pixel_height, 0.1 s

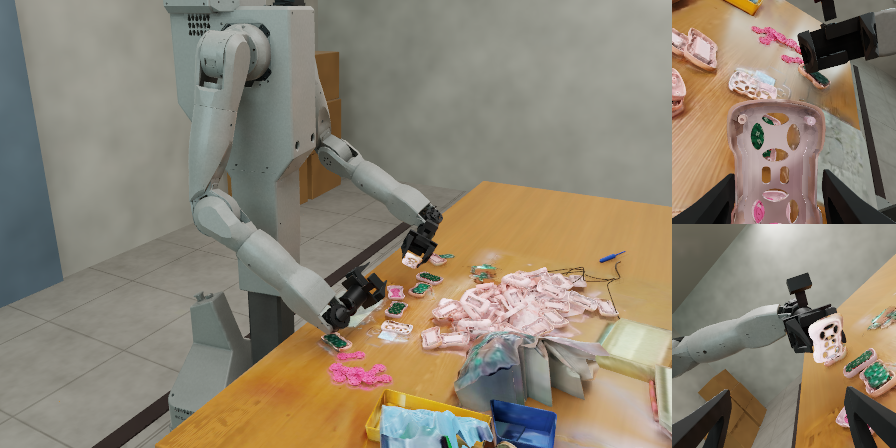R 115 732 1577, 56 -29 78, 68 70 -23, 70. L 243 757 1740, -41 33 -85, -87 -43 26, 52. Base. Camera 885, 0 34 94, 100 0 0

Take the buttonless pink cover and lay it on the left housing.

R373277150497499501501 L413263109519515476494 B500500500
